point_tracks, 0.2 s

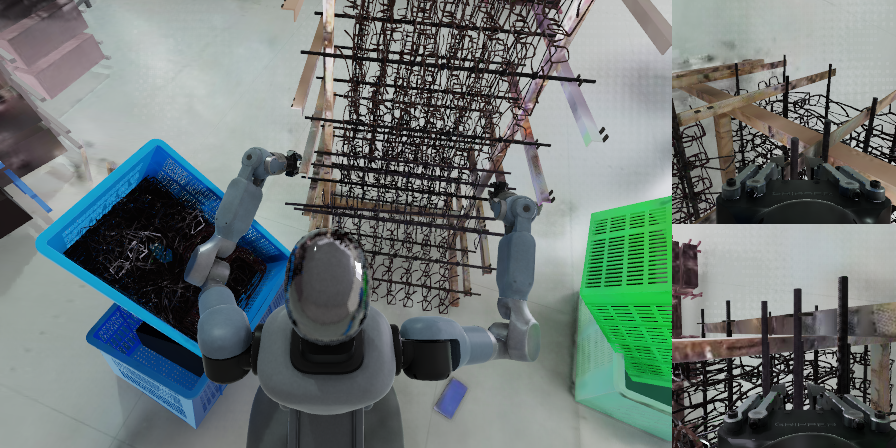R 567 -134 1277, 14 -34 93, -10 93 36, 23. L -118 -229 1328, 41 -15 90, 12 -97 -21, 22. Camera 1676, 2 -57 -82
0: (500.4, 196.2, 1.165)
1: (492.0, 181.8, 1.269)
2: (488.9, 193.0, 1.284)
10: (288.5, 163.6, 1.220)
11: (305.7, 158.3, 1.323)
12: (304.5, 169.4, 1.332)

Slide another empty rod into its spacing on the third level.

0: (502.2, 203.4, 1.135)
1: (493.5, 187.5, 1.238)
2: (490.4, 199.1, 1.254)
10: (282.0, 169.9, 1.184)
11: (300.0, 163.9, 1.288)
12: (298.9, 175.6, 1.297)
